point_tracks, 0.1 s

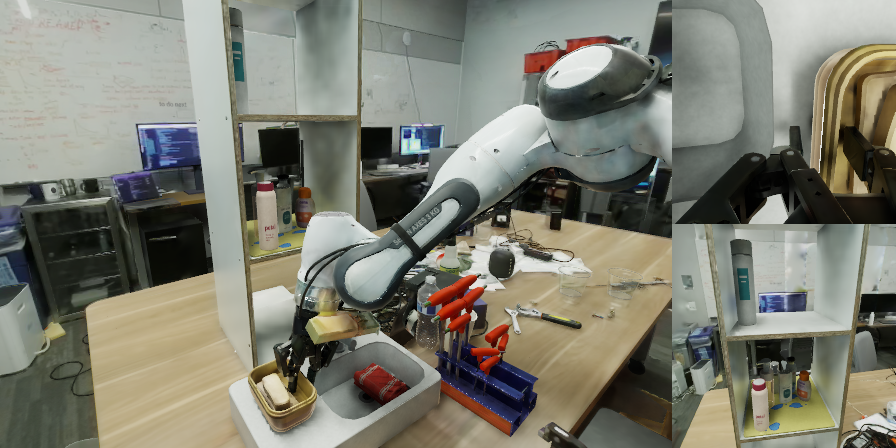R -69 315 678, -17 97 16, -80 -4 -59, 32. Camera 596, 0 -96 -28
0: (310.9, 327.1, 0.659)
1: (312.5, 380.1, 0.693)
2: (289.6, 386.3, 0.662)

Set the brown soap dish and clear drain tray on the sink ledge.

0: (315.2, 301.5, 0.644)
1: (317.6, 356.3, 0.681)
2: (295.5, 362.8, 0.648)
